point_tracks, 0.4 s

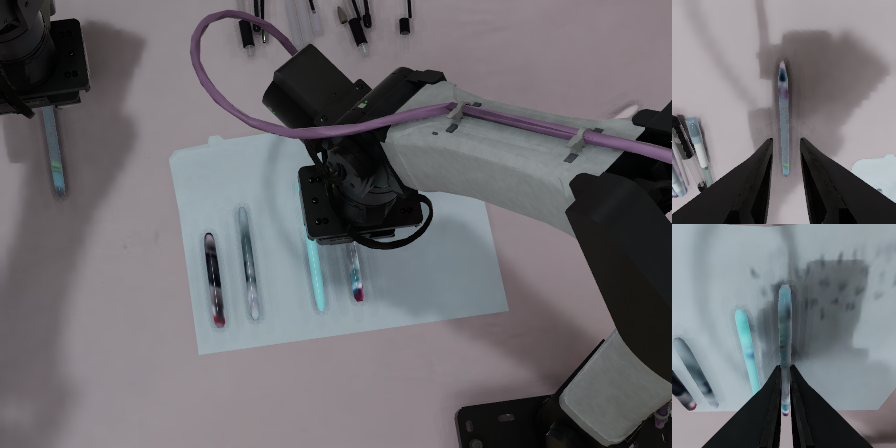R 12 0 868, -11 28 95, 98 -13 15, 7. L -277 -118 851, -11 25 96, 97 -17 16, 27. Camera 851, 12 -27 -95
0: (365.8, 183.3, 0.753)
1: (334.2, 225.3, 0.866)
2: (362.0, 221.7, 0.870)
10: (14.4, 43.4, 0.736)
11: (68.7, 95.8, 0.855)
12: (18.0, 103.2, 0.848)

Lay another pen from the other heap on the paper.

0: (356.9, 187.9, 0.753)
1: (330.0, 228.9, 0.866)
2: (350.3, 226.2, 0.869)
10: (19.7, 53.6, 0.755)
11: (70.1, 107.5, 0.873)
12: (20.3, 114.9, 0.865)
